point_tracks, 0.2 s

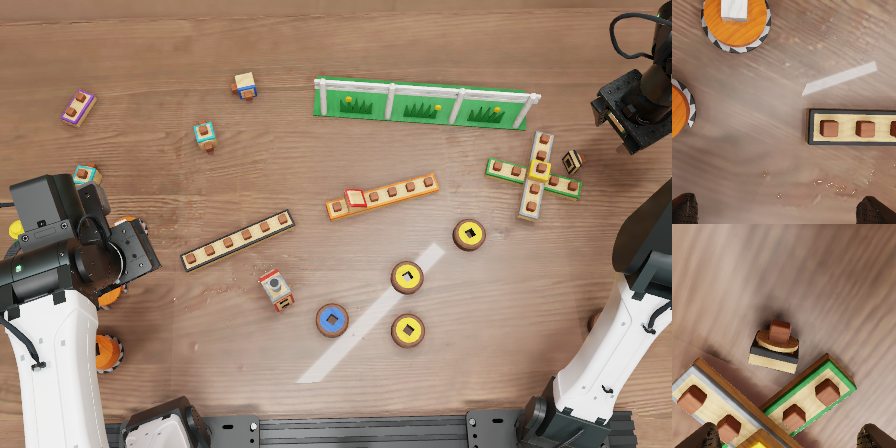R 422 -137 869, 2 27 96, 50 83 -24, 48. L -280 43 767, -3 -5 100, 90 -44 1, 58. Camera 903, 0 -33 -94
0: (653.1, 95.8, 0.753)
1: (599.3, 116.5, 0.877)
2: (626.7, 151.7, 0.861)
10: (92.1, 267.0, 0.648)
11: (153.6, 243.6, 0.768)
12: (101.7, 269.0, 0.767)

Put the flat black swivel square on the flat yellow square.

0: (641.8, 91.0, 0.761)
1: (592.2, 113.1, 0.885)
2: (613.7, 149.5, 0.866)
10: (92.2, 267.0, 0.648)
11: (153.8, 243.6, 0.768)
12: (101.8, 269.0, 0.767)
